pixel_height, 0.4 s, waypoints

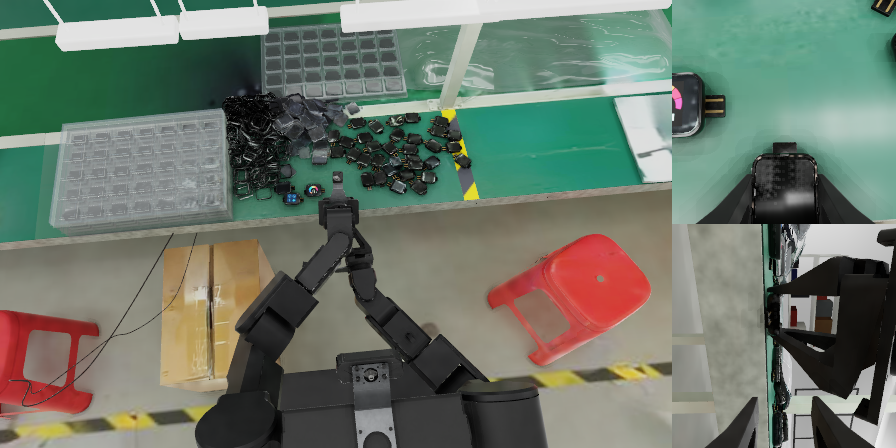R 30 1151 446, -16 0 99, 0 -100 0, 29. L -12 1151 532, -2 79 61, 100 1 3, 33. Camera 1165, -1 92 38, 100 2 0

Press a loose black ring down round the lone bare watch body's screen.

R354234014500500500501 L338204030500499500516
